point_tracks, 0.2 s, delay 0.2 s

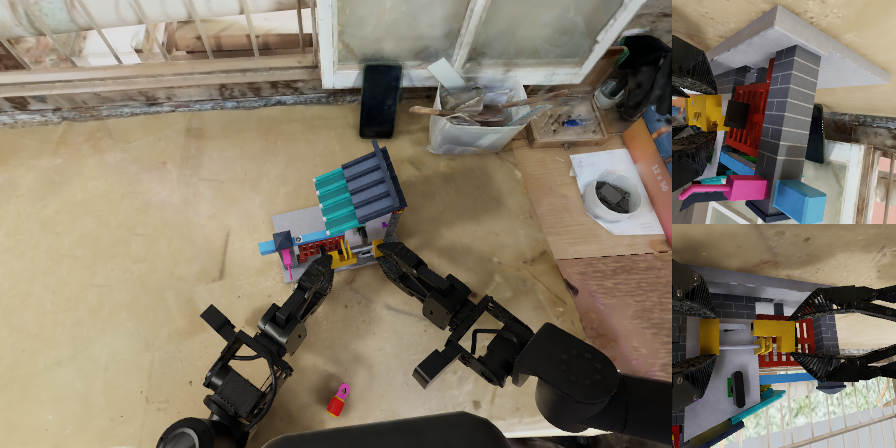R 83 51 679, -69 -56 46, -7 -59 -81, 34. L -8 72 671, 55 -72 43, -7 -55 -83, 35. Camera 718, 0 -40 -91
0: (435.8, 294.7, 0.623)
1: (381.4, 259.7, 0.701)
2: (382.2, 243.8, 0.657)
10: (290.8, 319.7, 0.620)
11: (330.1, 257.1, 0.649)
12: (332.4, 271.2, 0.694)

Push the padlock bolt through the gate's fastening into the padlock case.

0: (432.3, 296.2, 0.623)
1: (378.3, 259.0, 0.694)
2: (378.7, 247.6, 0.662)
10: (290.8, 319.7, 0.620)
11: (330.4, 259.2, 0.655)
12: (332.1, 269.3, 0.688)
